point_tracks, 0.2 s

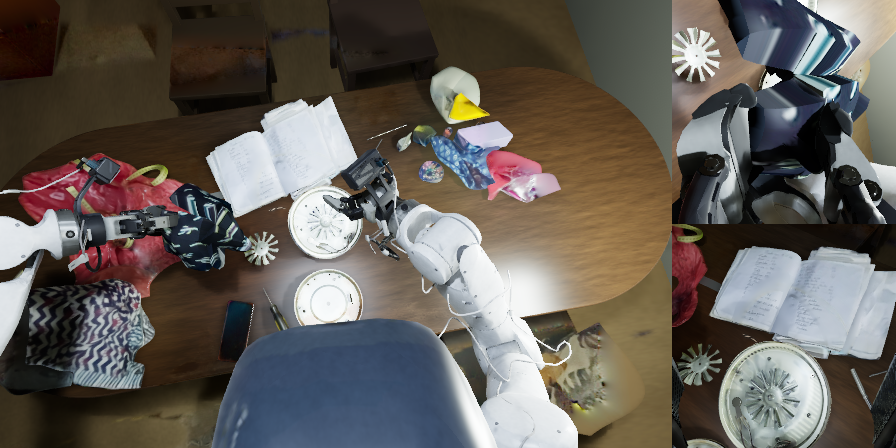R 18 -91 726, -65 -53 54, 72 -65 23, 111. L -324 -8 711, 72 -15 68, 68 1 -73, 33. Camera 1030, 0 -28 -96
0: (389.4, 209.2, 0.662)
1: (320.8, 199.2, 0.711)
2: (368.4, 158.0, 0.742)
10: (96.8, 229.6, 0.630)
11: (173.7, 219.8, 0.691)
12: (164.1, 219.8, 0.730)

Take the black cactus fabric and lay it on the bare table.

0: (377.7, 216.4, 0.656)
1: (308.2, 209.2, 0.698)
2: (350.3, 165.0, 0.729)
10: (103.6, 231.4, 0.623)
11: (176.3, 217.8, 0.698)
12: (172.3, 218.2, 0.713)
